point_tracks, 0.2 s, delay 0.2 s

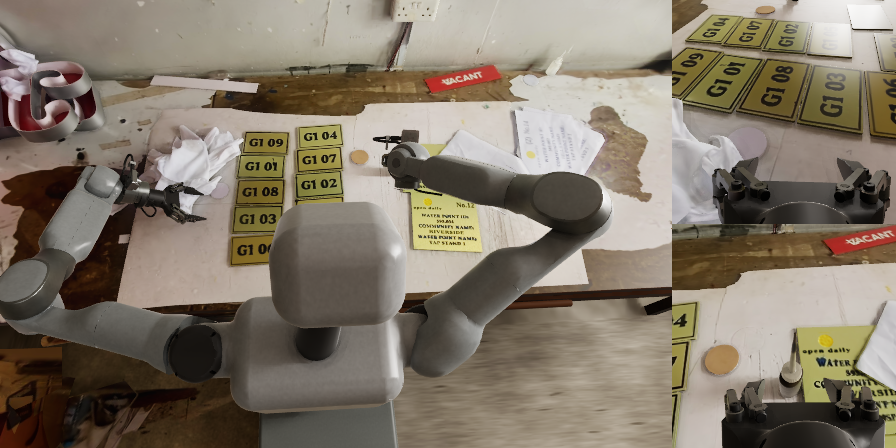R 194 -194 1195, 8 -18 98, 100 5 -7, 69. L -408 -54 1209, 72 14 68, 25 86 -44, 89. Camera 1092, 1 -46 -89
0: (403.5, 161.2, 1.077)
1: (385.2, 159.7, 1.198)
2: (414.6, 160.8, 1.192)
10: (163.6, 199.5, 1.127)
11: (205.1, 221.9, 1.184)
12: (201.5, 191.8, 1.233)

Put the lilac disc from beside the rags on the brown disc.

0: (403.5, 161.2, 1.077)
1: (385.1, 159.7, 1.198)
2: (414.7, 160.8, 1.192)
10: (178.5, 178.1, 1.163)
11: (208.0, 211.2, 1.223)
12: (215.0, 181.5, 1.272)
